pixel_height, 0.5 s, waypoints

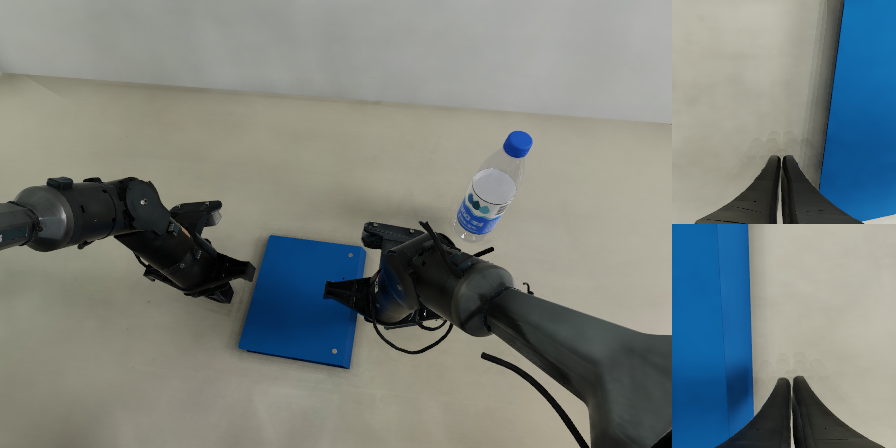R 60 586 196, -10 99 13, 98 12 -16, 0. L -165 587 223, 31 95 -9, 94 -32 -14, 0. Camera 622, 0 86 50, 100 0 0

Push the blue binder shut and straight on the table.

R366316011499500499500 L248298018503502500500
